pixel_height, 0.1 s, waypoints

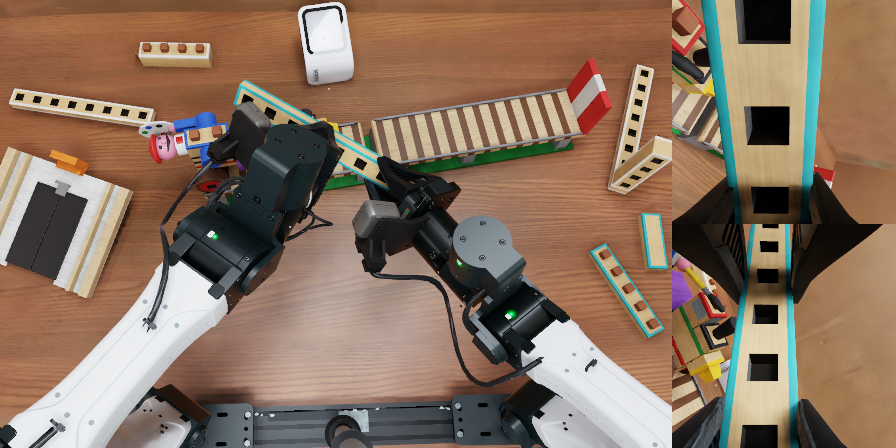R 60 644 279, -59 14 80, 39 -82 42, 31. L -13 630 316, 31 54 78, 37 -83 42, 31. Camera 910, 1 95 31, 100 -1 0

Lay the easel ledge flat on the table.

R379173266501500501469 L321140281499501500527
